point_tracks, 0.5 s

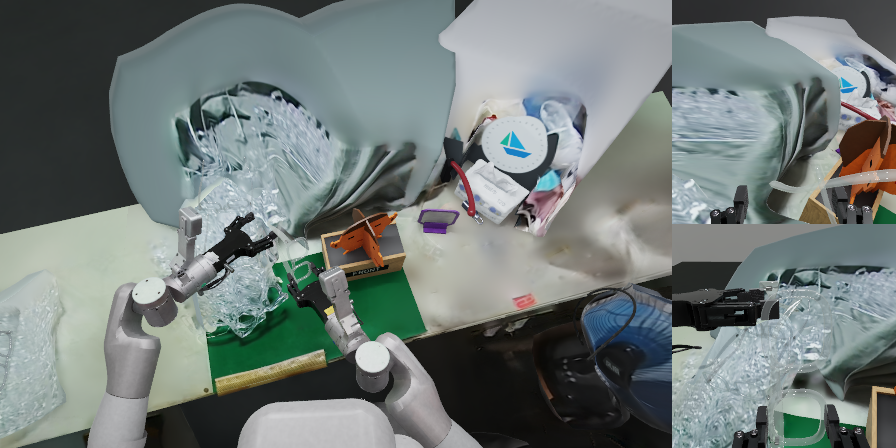R -69 108 1001, -53 -59 61, 85 -41 34, 46. L -161 6 1003, 68 -55 48, 73 46 -50, 70. Camera 1133, -1 -44 -90
0: (333.2, 315.1, 0.928)
1: (289.7, 282.1, 0.990)
2: (316.7, 268.1, 1.012)
10: (214.6, 260.4, 0.946)
11: (274.1, 236.9, 0.981)
12: (246.5, 217.4, 1.026)

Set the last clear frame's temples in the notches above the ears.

0: (333.1, 315.1, 0.928)
1: (299.1, 277.1, 0.998)
2: (307.4, 272.9, 1.004)
10: (211.6, 252.1, 0.930)
11: (272.1, 228.7, 0.966)
12: (244.2, 209.1, 1.011)
